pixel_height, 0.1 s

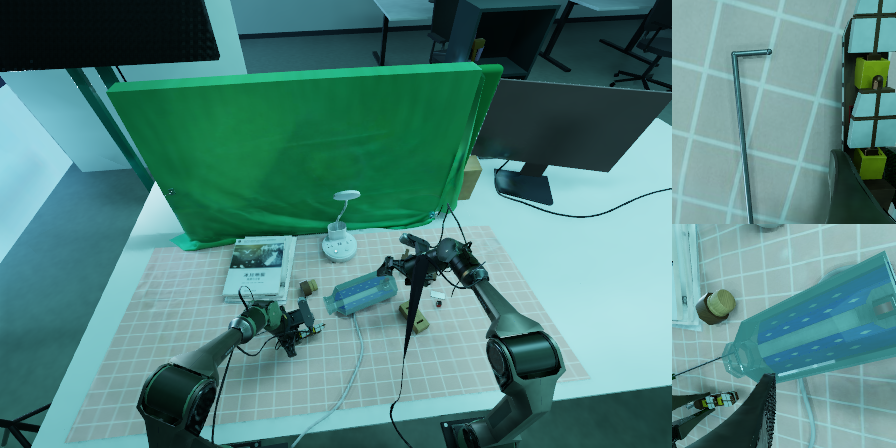R 163 750 450, -50 84 21, 86 51 0, 99. L -134 868 316, 24 97 9, 34 0 -94, 22. Camera 916, -1 75 66, 100 2 0

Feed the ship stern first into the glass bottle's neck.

R395276165500500500501 L295329051500498499495
